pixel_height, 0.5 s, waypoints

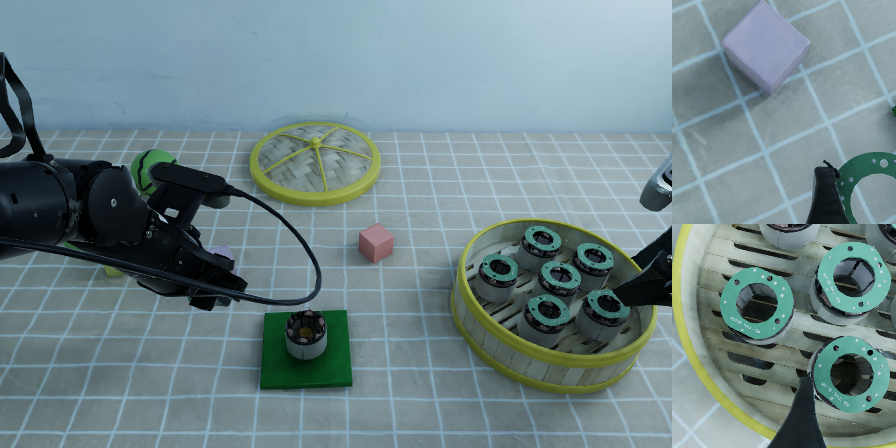R 312 391 362, -37 87 32, 67 2 74, 58. L -137 428 376, 21 89 41, 91 -2 -42, 40. Camera 514, 0 67 75, 100 -1 0

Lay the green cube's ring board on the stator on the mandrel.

R638275122500500500501 L266320092503514499494
